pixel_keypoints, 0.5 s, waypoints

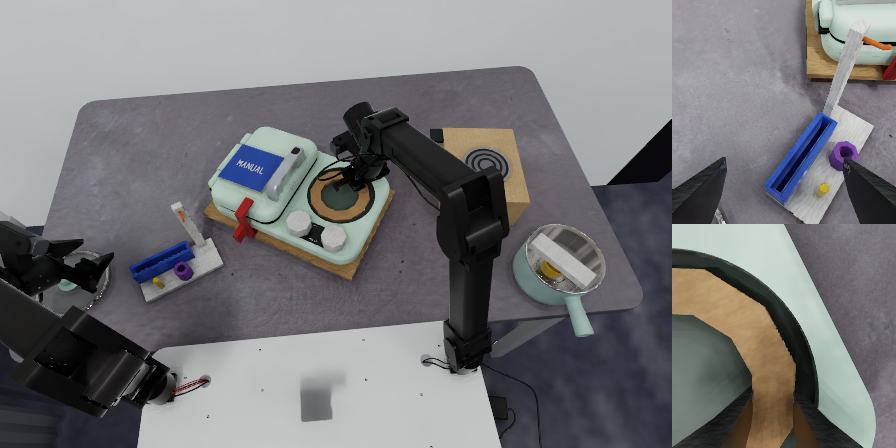R 58 -95 940, -13 31 94, 83 -49 27, 23. L -454 51 745, 32 -32 89, 92 34 -20, 71. Camera 865, -1 -50 -87

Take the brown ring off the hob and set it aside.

R536385458521427466531418461 L195583500279554499239527501
